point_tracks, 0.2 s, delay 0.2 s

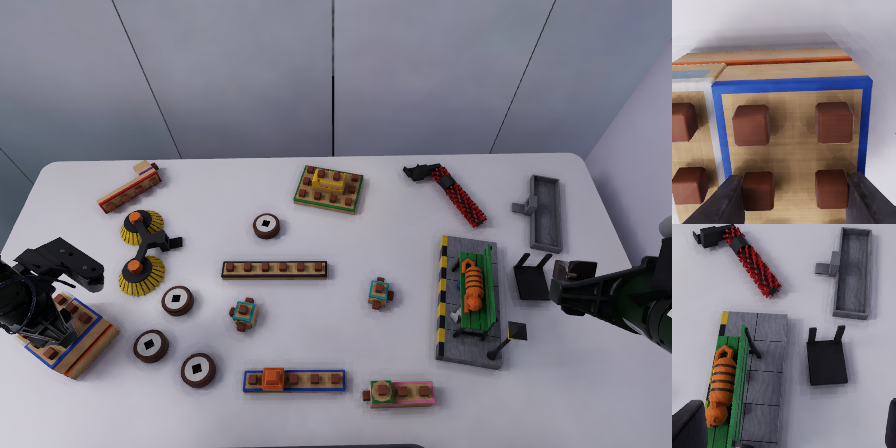R 291 55 466, 5 -19 98, 100 7 -3, 77. L -421 157 639, 0 57 82, 85 43 -29, 45. Camera 704, 0 -55 -83
0: (683.6, 318.5, 0.348)
1: (556.3, 271.0, 0.468)
2: (645.9, 277.8, 0.465)
10: (6.0, 294.0, 0.540)
11: (71.6, 339.4, 0.630)
12: (42.9, 317.7, 0.649)

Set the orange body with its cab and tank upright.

0: (683.8, 318.4, 0.348)
1: (556.1, 270.7, 0.468)
2: (646.7, 277.7, 0.464)
10: (15.9, 311.9, 0.550)
11: (68.3, 352.1, 0.640)
12: (59.9, 345.6, 0.646)
